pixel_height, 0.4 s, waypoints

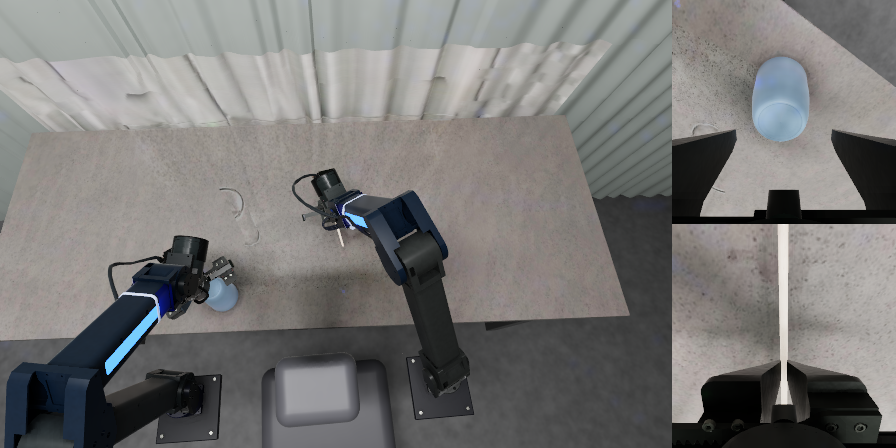R -12 934 413, -11 90 41, -97 0 -25, 5. L -302 848 174, -11 98 16, -82 0 -57, 83. Camera 994, 0 93 37, 100 0 0

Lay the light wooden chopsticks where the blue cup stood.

R313212058501442499495 L206289146500500500501
